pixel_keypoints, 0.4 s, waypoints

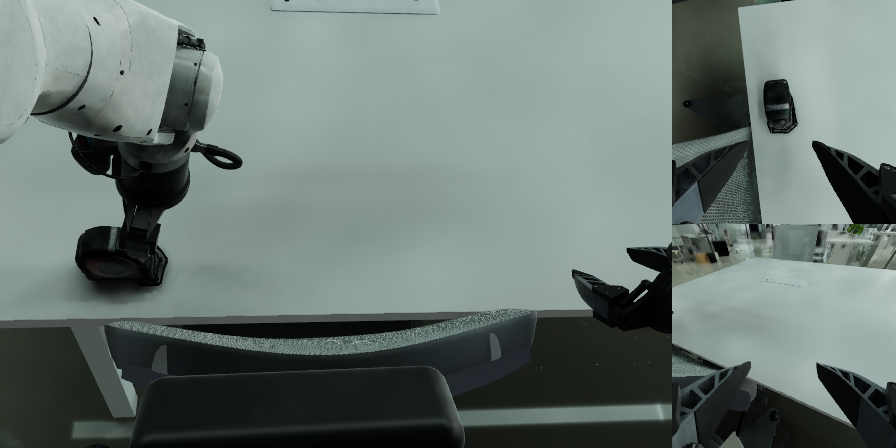R 326 55 833, -42 -31 85, 89 -33 31, 80. L -221 -1 841, -26 50 83, 8 -84 53, 79. Camera 856, 8 -51 -85

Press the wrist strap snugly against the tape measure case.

L333363434336402446317514440
